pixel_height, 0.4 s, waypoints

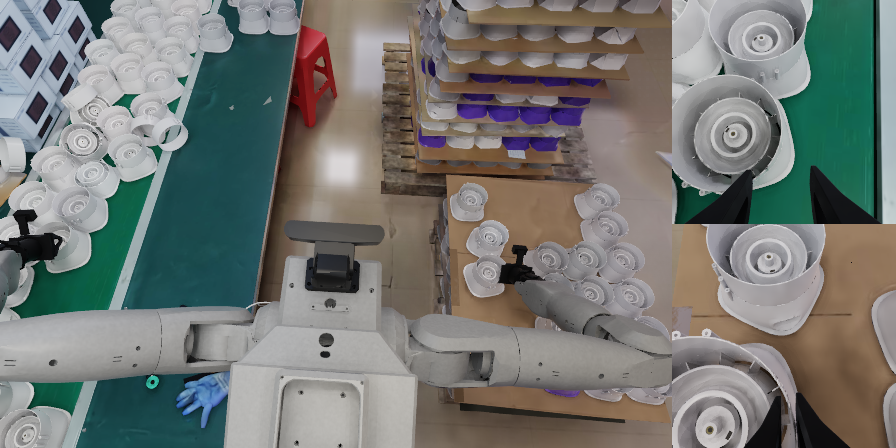R 628 1359 575, 5 77 63, 100 0 -9, 9. L -800 1042 520, -5 76 65, 100 0 7, 35. Camera 1496, 1 87 49, 100 -1 0

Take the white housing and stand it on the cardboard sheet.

R506269130500501500491 L053241453500500499501
